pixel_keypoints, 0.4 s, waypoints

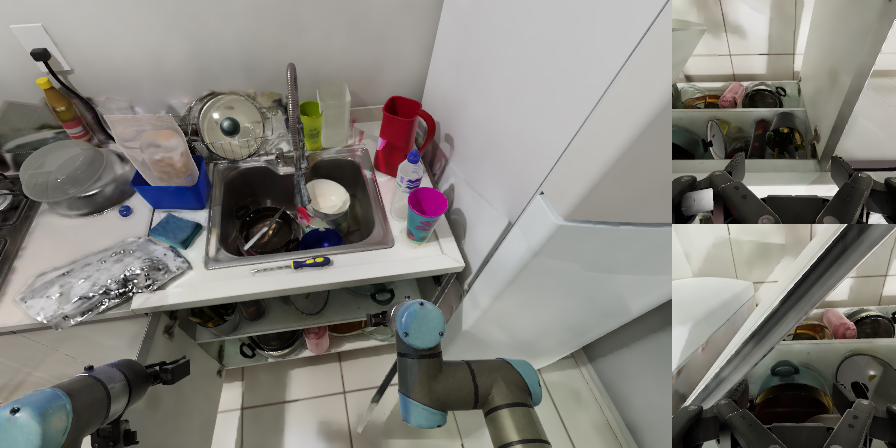R 148 228 847, 3 22 98, -100 9 1, 87. L -337 268 652, -4 16 99, -99 9 -6, 88. Camera 1106, 0 -59 -81

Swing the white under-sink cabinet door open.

R576650492593640490546640499
